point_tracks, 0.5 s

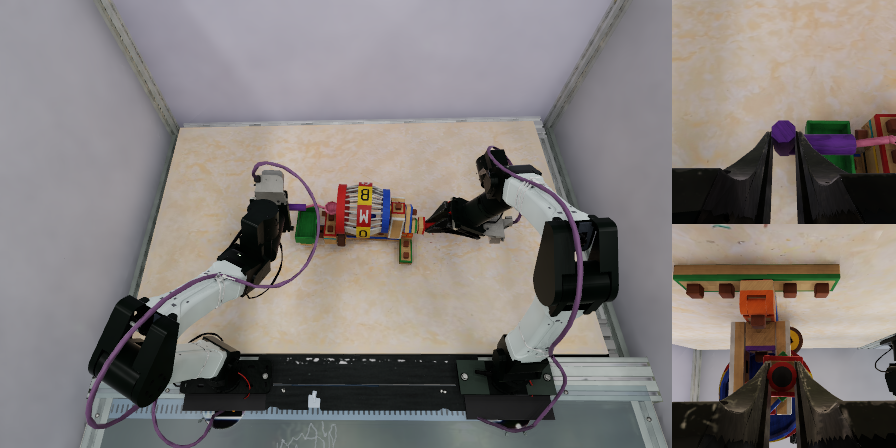R 230 6 974, -47 41 78, -7 87 -49, 17. L -131 -50 963, 7 -70 72, 100 3 -6, 16. Camera 959, -4 -50 -87
0: (469.1, 204.2, 0.880)
1: (432.1, 219.8, 0.983)
2: (432.8, 233.4, 0.965)
10: (271.2, 239.5, 0.877)
11: (288.0, 203.0, 0.962)
12: (273.1, 202.5, 0.964)

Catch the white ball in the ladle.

0: (469.1, 204.4, 0.880)
1: (432.3, 222.5, 0.980)
2: (432.8, 231.2, 0.968)
10: (302.9, 240.9, 0.872)
11: (312.7, 204.0, 0.958)
12: (304.0, 204.0, 0.959)
